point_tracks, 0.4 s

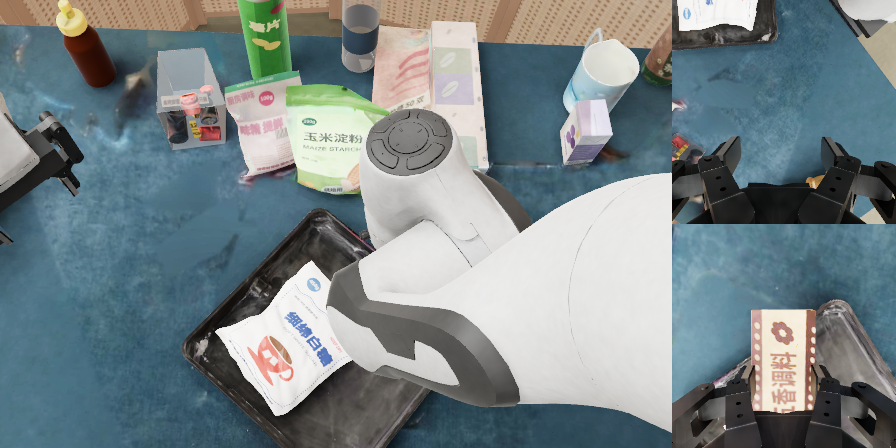R 95 64 792, 12 40 91, 26 87 -41, 44. L -305 -15 633, -1 42 91, -71 63 -30, 70. Camera 853, 0 -41 -91
0: (410.5, 238.9, 0.683)
1: (403.5, 252.2, 0.805)
2: (419.2, 297.5, 0.779)
10: (-26.2, 145.9, 0.524)
11: (-3.8, 237.4, 0.620)
12: (72.6, 181.5, 0.647)

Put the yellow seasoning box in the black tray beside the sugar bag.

0: (387.2, 291.0, 0.655)
1: (385.4, 309.8, 0.770)
2: (393.8, 326.8, 0.761)
10: (-26.2, 146.1, 0.524)
11: (-3.6, 237.4, 0.620)
12: (72.5, 181.7, 0.647)
